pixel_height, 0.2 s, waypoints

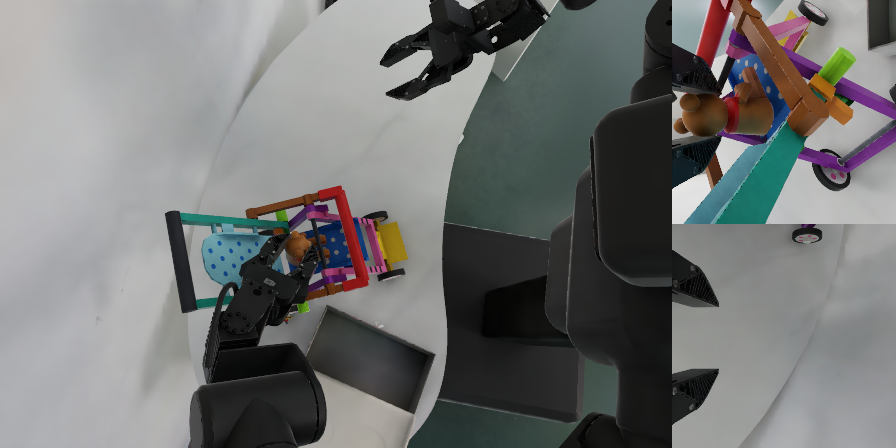R 100 753 476, -72 69 -4, -16 -12 98, 58. L -64 712 135, 25 73 63, -91 -5 41, 40. Camera 963, 0 97 24, 100 0 0

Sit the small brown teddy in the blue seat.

R388076210500500500501 L297248247501500497460
